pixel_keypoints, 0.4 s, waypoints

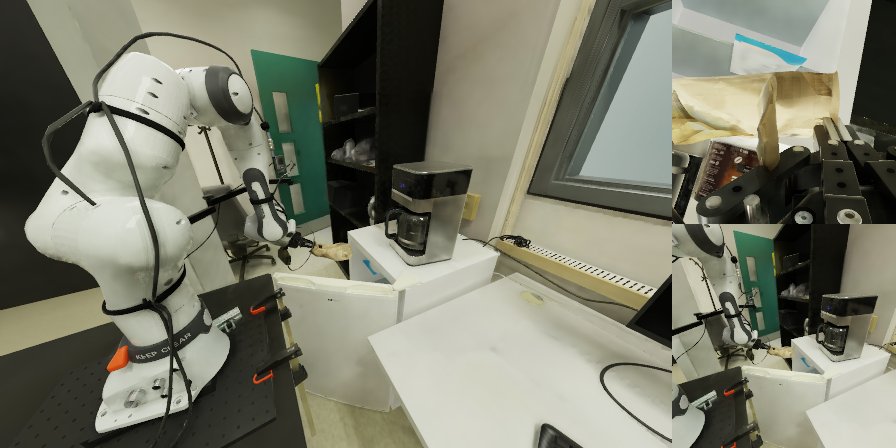R -78 109 899, 80 30 52, -52 -9 85, 0. Camera 642, -7 -90 -42

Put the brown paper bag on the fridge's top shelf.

R469538559492549543491548534
